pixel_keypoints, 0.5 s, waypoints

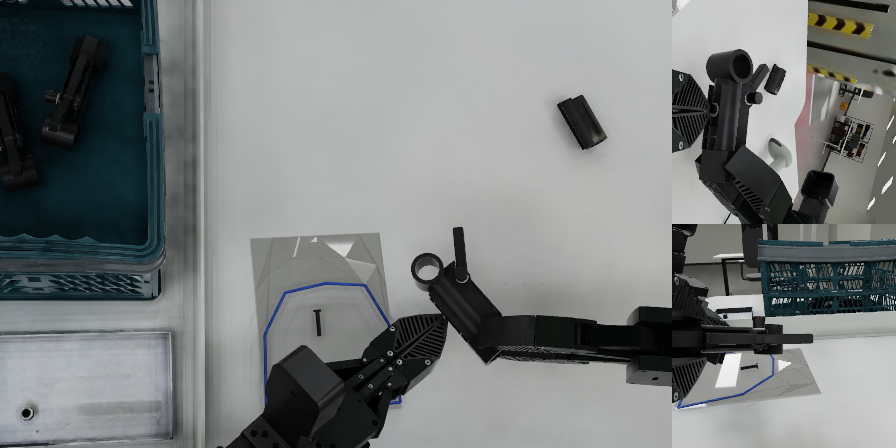R 141 102 794, -98 -5 18, 16 31 94, 30. L 89 98 813, 70 -47 54, 69 64 -35, 0. Camera 846, 24 -27 -93

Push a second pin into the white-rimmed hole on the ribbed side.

R799677498661665516661670481 L482795492584691492568668492
